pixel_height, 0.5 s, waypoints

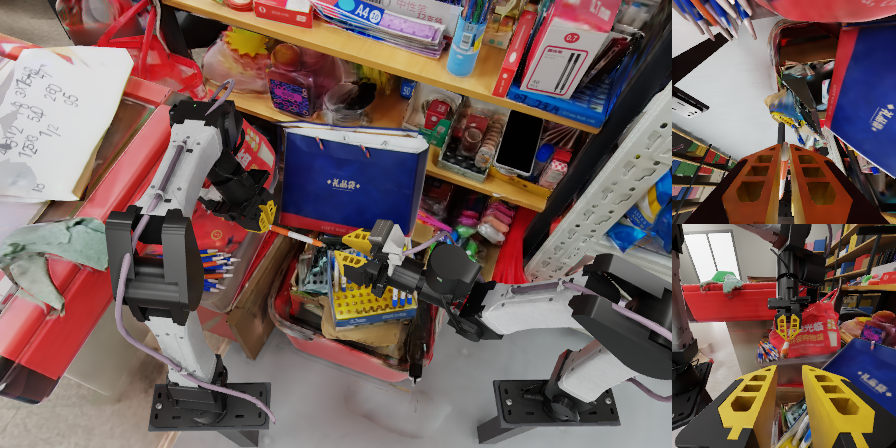R 15 760 376, -90 2 43, 43 0 90, 24. L -129 795 446, 38 90 -19, 43 1 90, 6. Camera 959, 0 87 49, 100 0 0

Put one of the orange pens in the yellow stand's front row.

R330248200500504499501 L264223163500500500495
